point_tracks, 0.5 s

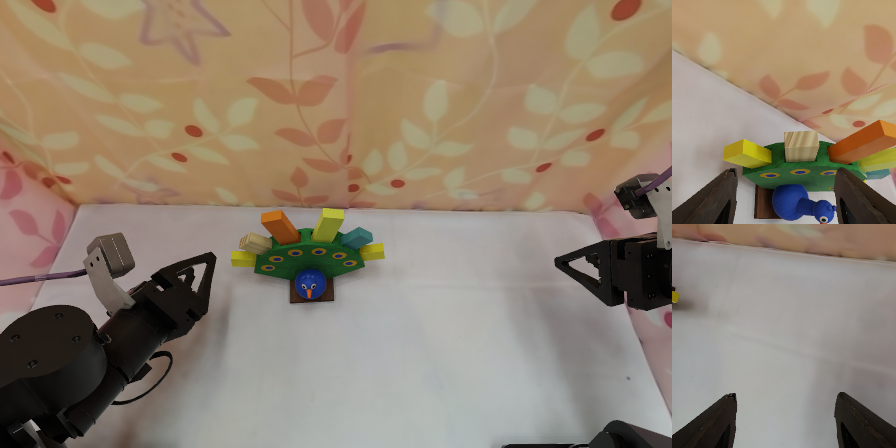R 301 45 421, -36 -1 93, 93 -9 36, 49. L -179 57 438, 32 -57 76, 72 -37 -58, 49. Camera 574, 0 -52 -86
0: (719.4, 275.7, 0.309)
1: (562.4, 264.3, 0.409)
2: (600.8, 257.1, 0.433)
10: (120.8, 348.2, 0.348)
11: (209.6, 260.6, 0.418)
12: (183.1, 276.3, 0.459)

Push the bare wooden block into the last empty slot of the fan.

0: (719.5, 275.7, 0.309)
1: (562.3, 264.3, 0.408)
2: (601.0, 256.9, 0.433)
10: (115.0, 345.2, 0.344)
11: (205.0, 256.0, 0.413)
12: (178.6, 272.8, 0.454)
